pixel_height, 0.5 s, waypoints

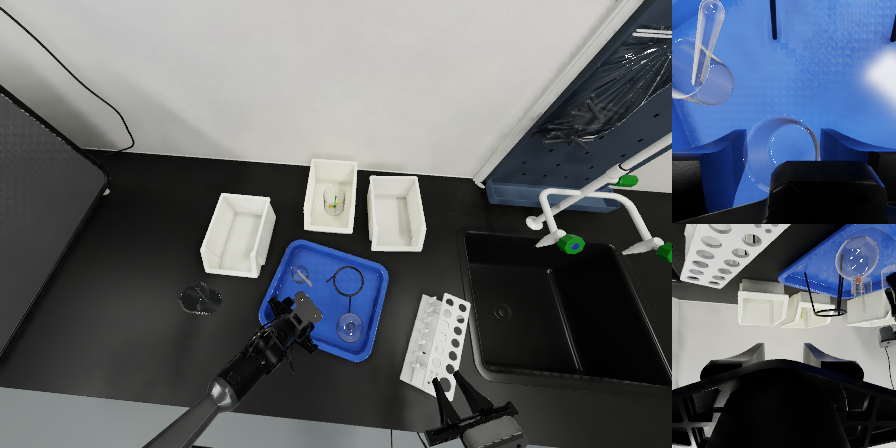R 221 557 -59, -23 42 88, -97 0 -25, 39. L -89 713 92, 24 85 47, 68 20 -71, 51. Camera 776, 1 89 45, 100 -1 0

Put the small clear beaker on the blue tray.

R448382219500500500501 L302310058501501501495
